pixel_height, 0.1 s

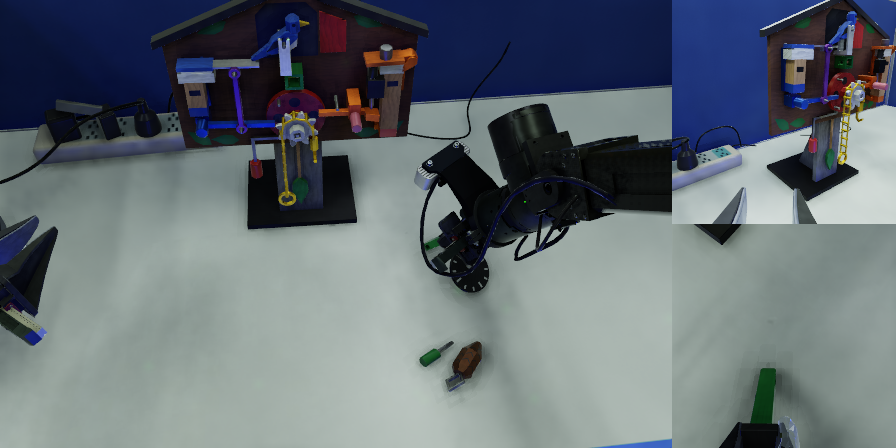R 142 569 501, -37 83 42, 74 -2 68, 15. L -283 430 385, 53 -14 84, 85 0 -53, 22. Camera 618, 0 73 68, 100 0 0

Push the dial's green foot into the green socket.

R452230066500500500485 L038233188500500500499
